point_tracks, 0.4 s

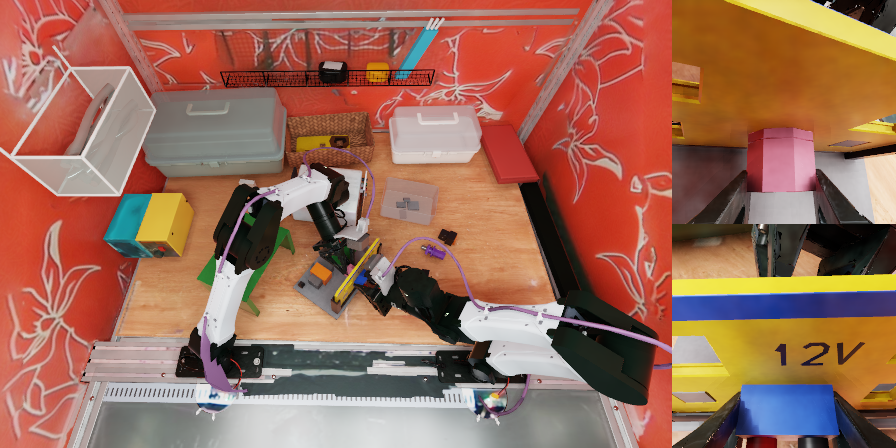R 68 136 820, -70 -22 68, 60 -69 40, 44. L 27 107 839, 41 89 18, -55 40 -73, 31. Camera 845, -2 -51 -86
0: (404.7, 297.6, 0.738)
1: (356.2, 289.6, 0.808)
2: (371.1, 270.0, 0.833)
10: (327.3, 223.9, 0.817)
11: (341.4, 271.9, 0.821)
12: (352.2, 261.8, 0.858)

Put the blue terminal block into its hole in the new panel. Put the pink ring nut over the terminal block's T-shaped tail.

0: (405.3, 297.7, 0.739)
1: (361.5, 283.8, 0.816)
2: (366.0, 277.5, 0.824)
10: (327.3, 225.6, 0.823)
11: (345.0, 270.5, 0.833)
12: (349.1, 266.8, 0.848)
